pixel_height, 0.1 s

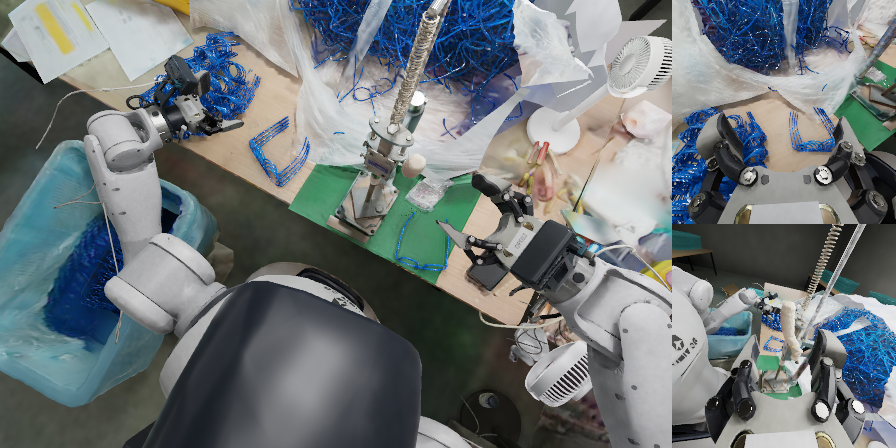R 162 465 125, -80 -2 60, 59 -23 77, 70. L -235 731 428, 79 28 54, 56 -1 -83, 126. Camera 921, 0 98 20, 100 0 0

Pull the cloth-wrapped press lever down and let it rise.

R441186454500500500499
